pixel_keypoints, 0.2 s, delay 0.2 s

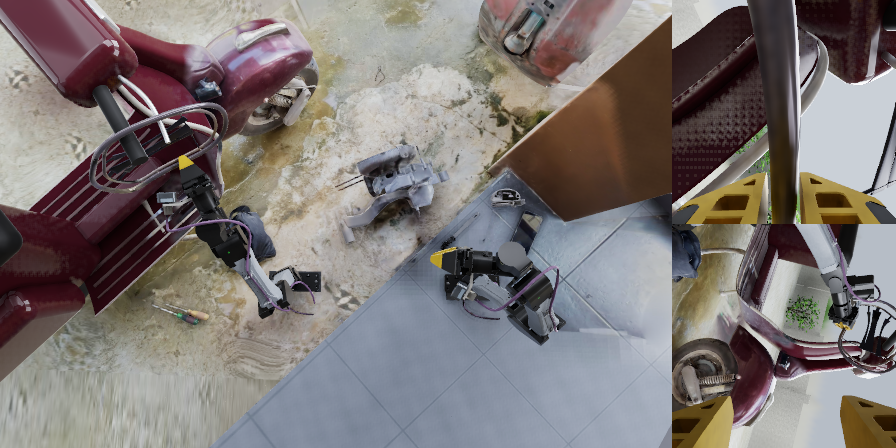R 256 88 998, -95 -6 31, -31 4 -95, 49. L -372 -153 952, -42 -87 -26, 36 10 -93, 11. Camera 1558, -11 -15 -98

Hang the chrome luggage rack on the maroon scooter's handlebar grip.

R649558500600549503598554496 L368459496341394495342394485
